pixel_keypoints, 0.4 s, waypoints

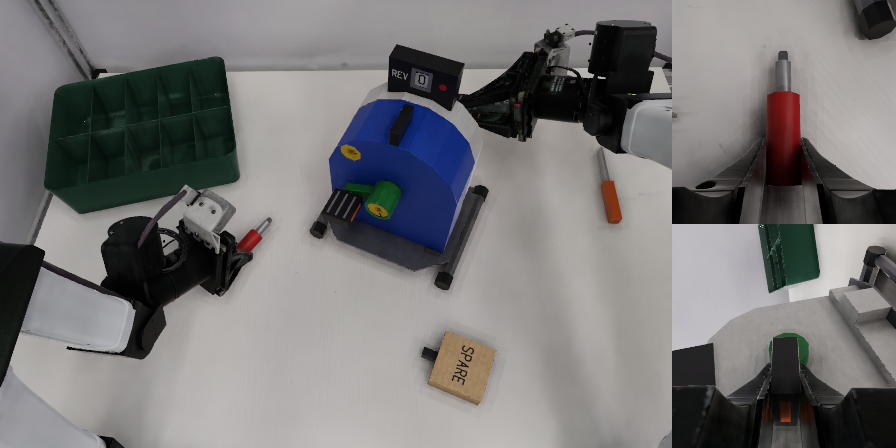R 177 -159 692, -85 -21 47, 28 57 77, 16. L -148 41 777, 57 -42 70, 79 49 -35, 22. Camera 703, -5 -50 -86

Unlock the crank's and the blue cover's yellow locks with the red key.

R719343500626319507628338493 L344606499422565491393531503
